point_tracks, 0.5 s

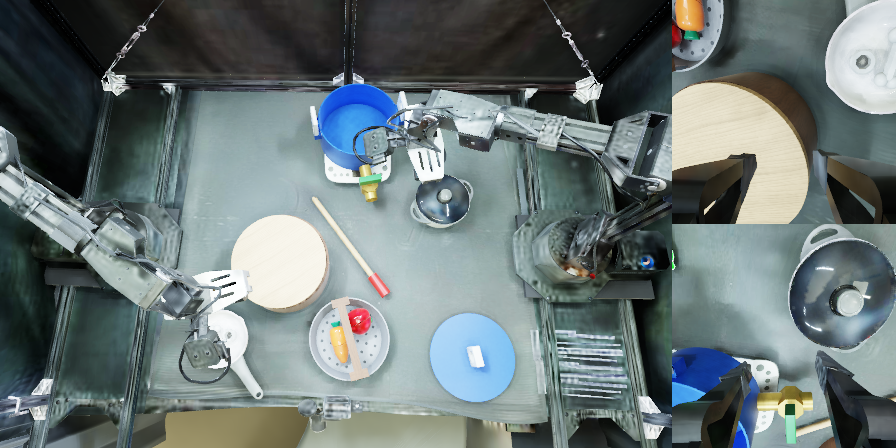R 177 -126 870, 5 25 97, 13 96 -25, 54. L -186 125 771, 27 21 94, -93 30 20, 38. Camera 924, 0 -29 -96
0: (431.6, 136.7, 0.754)
1: (418.3, 146.6, 0.879)
2: (424.8, 179.4, 0.860)
10: (196.7, 287.5, 0.658)
11: (220.7, 296.4, 0.776)
12: (248.9, 287.8, 0.765)

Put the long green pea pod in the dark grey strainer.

0: (451.3, 106.0, 0.779)
1: (435.8, 121.1, 0.904)
2: (442.2, 152.2, 0.884)
10: (196.8, 287.5, 0.658)
11: (220.7, 296.4, 0.776)
12: (249.0, 287.8, 0.765)
